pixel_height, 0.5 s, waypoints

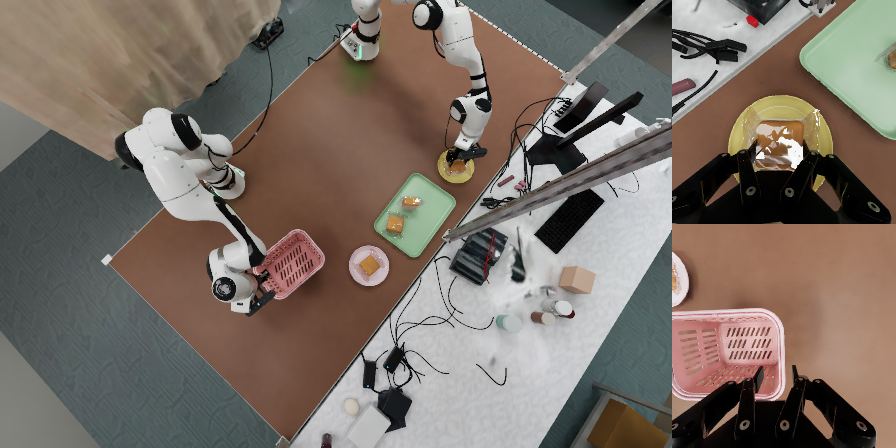R -314 1207 15, 4 100 4, -77 5 -64, 51. L 607 1365 603, 4 94 -33, -99 0 -12, 71. Camera 1405, 0 98 21, 100 0 0

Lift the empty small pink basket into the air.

R265284146499498499499 L458163058500500500518
